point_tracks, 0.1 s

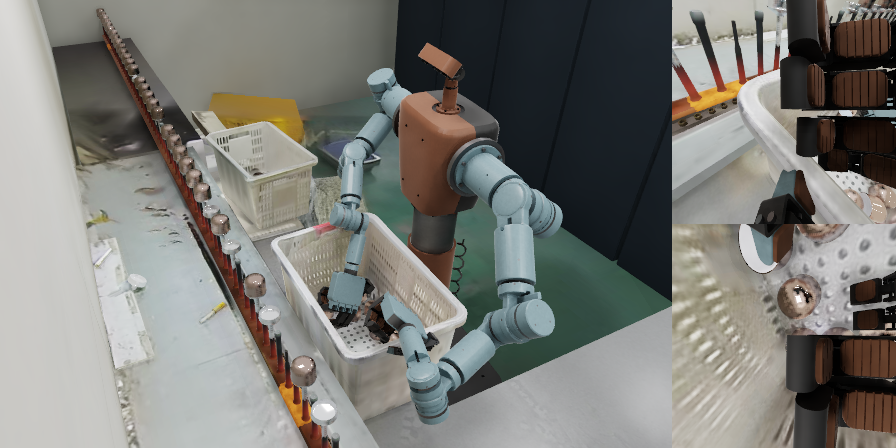R 0 256 1729, -45 10 89, 52 -78 35, 76, tips -74 -63 115, -93 -149 119, -71 -165 115, -14 -82 63, 5 -93 54. L 116 291 1309, -58 75 31, -31 -55 77, 5, tips -72 83 99, -71 112 107, -37 86 74, -12 82 61, 8 91 53. Camera 1264, 0 -83 -56
0: (354.1, 305.8, 1.622)
1: (328.1, 317.1, 1.712)
2: (344.0, 292.0, 1.746)
3: (-0.074, -0.063, 0.115)
4: (-0.093, -0.149, 0.119)
5: (-0.071, -0.165, 0.115)
6: (-0.014, -0.082, 0.063)
7: (0.005, -0.093, 0.054)
10: (415.5, 309.7, 1.272)
11: (382.4, 341.2, 1.318)
12: (386.3, 348.6, 1.299)
13: (-0.072, 0.083, 0.099)
14: (-0.071, 0.112, 0.107)
15: (-0.037, 0.086, 0.074)
16: (-0.012, 0.082, 0.061)
17: (0.008, 0.091, 0.053)

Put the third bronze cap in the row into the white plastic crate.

0: (354.3, 302.3, 1.616)
1: (327.8, 315.9, 1.703)
2: (345.0, 288.6, 1.742)
3: (-0.075, -0.062, 0.116)
4: (-0.094, -0.152, 0.119)
5: (-0.072, -0.168, 0.115)
7: (0.005, -0.092, 0.054)
10: (415.4, 309.7, 1.272)
11: (382.7, 341.8, 1.317)
12: (385.8, 347.8, 1.301)
13: (-0.072, 0.083, 0.100)
15: (-0.037, 0.087, 0.075)
17: (0.008, 0.092, 0.053)
